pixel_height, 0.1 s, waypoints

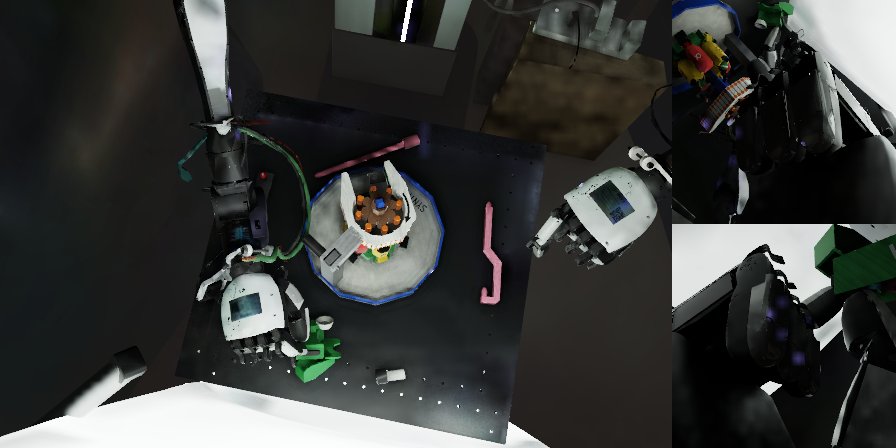R -47 1124 114, 74 57 -36, 12 41 90, 1, tips 21 80 67, 20 52 75, 16 74 8, 35 72 0, 52 73 -14. L 322 979 246, -39 89 23, -76 -18 -62, 89, tips 30 -127 71, 26 -12 75, 20 -72 11, 36 -69 -3, 50 -67 -14. Camera 1182, 0 97 25, 100 0 0

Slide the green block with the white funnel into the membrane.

R297340061504500505499t500499500r500500500 L571231203501500501506t500501500i500499500
